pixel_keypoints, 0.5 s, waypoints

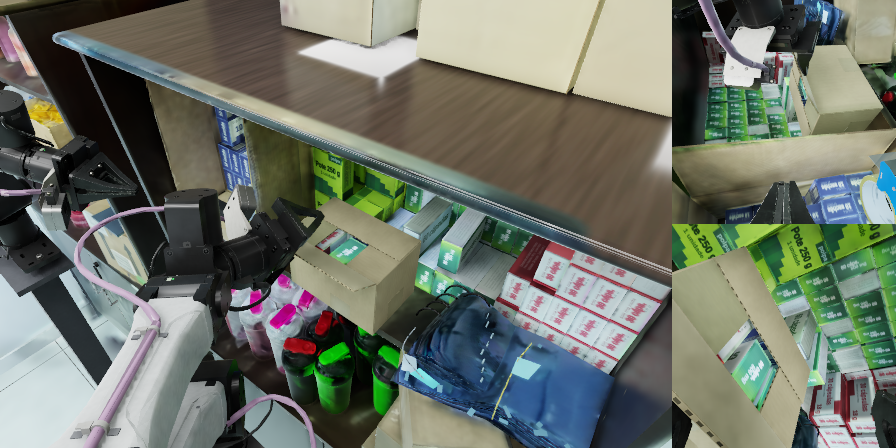R -52 19 634, 63 -25 73, 50 -60 -63, 89. L -315 -54 653, 96 28 1, -21 72 66, 0. Camera 611, -1 -76 -65

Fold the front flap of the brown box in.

R399553499448545502482479497 L218415500295457502293438498
